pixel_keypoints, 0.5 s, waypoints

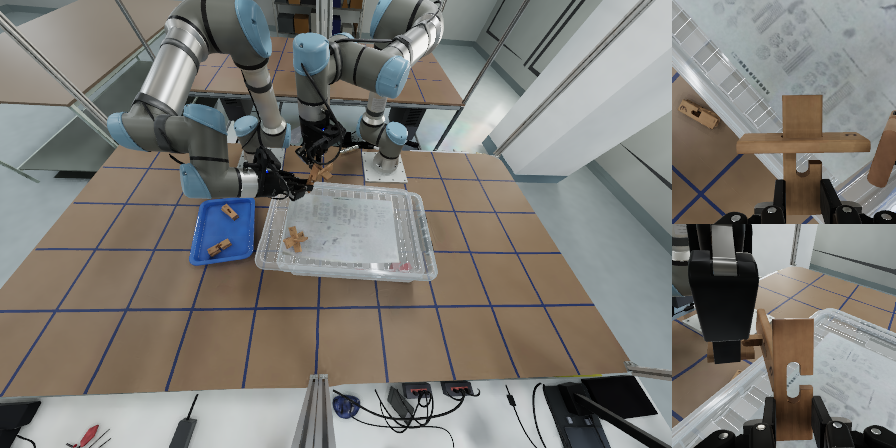R -96 -129 624, 73 -11 68, 55 68 -48, 28. L -73 -208 655, -7 49 87, -68 61 -40, 28. Camera 819, 6 -49 -87

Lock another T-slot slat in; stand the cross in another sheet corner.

R438435511470435499473441521 L478364500477413509481409492
